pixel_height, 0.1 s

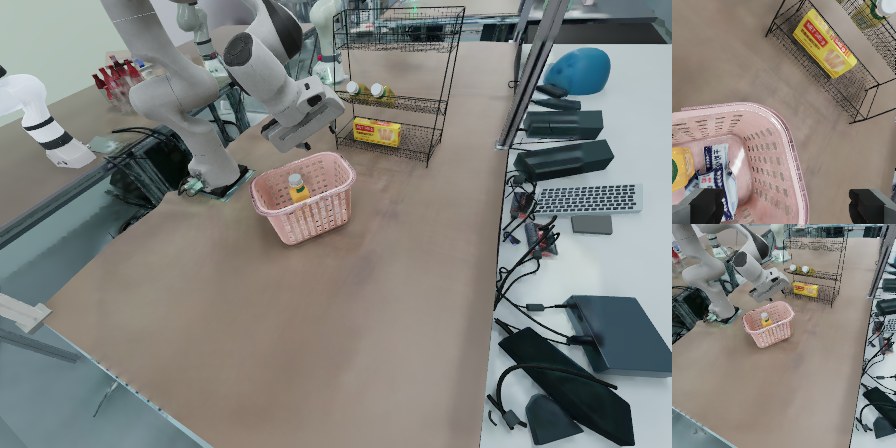R -91 380 646, 37 87 31, 90 -43 12, 72. Camera 655, -9 75 66, 99 12 0

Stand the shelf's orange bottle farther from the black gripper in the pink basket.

R336115294534522515501
